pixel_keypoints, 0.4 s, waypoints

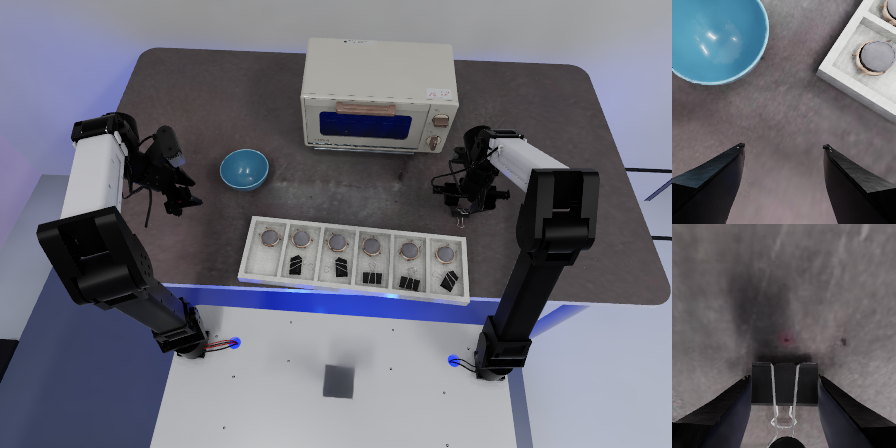R 307 -34 984, -2 48 88, 99 9 -3, 41. L -303 -66 856, 41 25 88, 44 79 -43, 49. Camera 857, 2 -49 -87

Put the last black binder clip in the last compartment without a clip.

R648416447620462453642464453 L312423500363474499354434502
